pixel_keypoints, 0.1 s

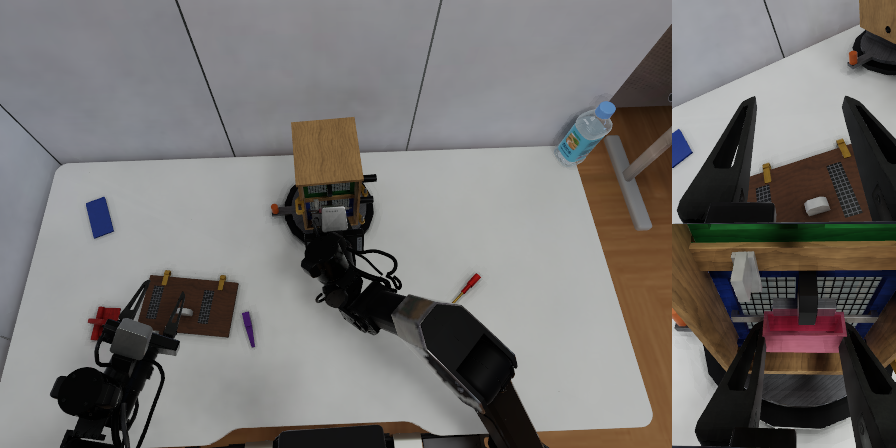R -10 -15 883, -10 -70 71, 99 -9 5, 44. L -276 113 724, 23 -84 49, 93 34 15, 55. Camera 879, -1 -42 -91

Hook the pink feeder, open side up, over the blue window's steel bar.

R502560507491492507500490505 L294717500352617501304593500
